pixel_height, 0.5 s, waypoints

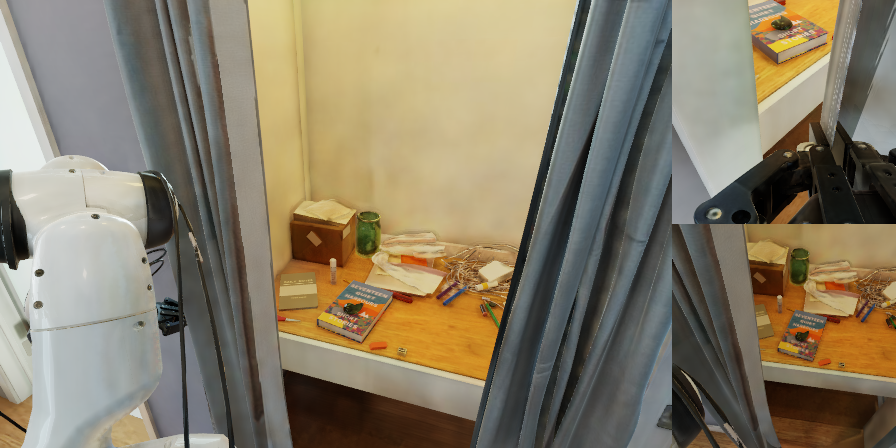R -364 622 743, 82 46 35, 39 0 -92, 9. Camera 793, -1 43 90, 100 2 0

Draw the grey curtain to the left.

R198319171500499500536
